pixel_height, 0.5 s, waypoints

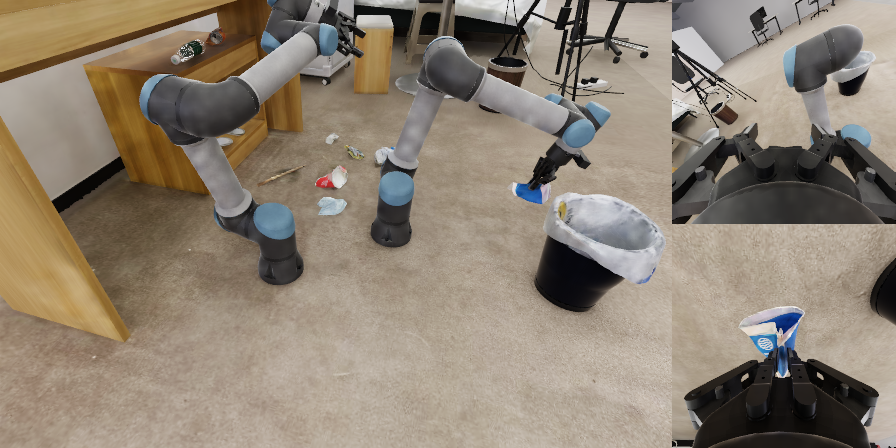R 698 703 1094, -33 94 6, -17 1 -98, 13. L 81 282 1240, 86 50 13, -10 41 -91, 85. Camera 885, 0 63 78, 100 0 0

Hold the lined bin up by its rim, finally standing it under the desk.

R533184182500500500487 L424028684495559508501
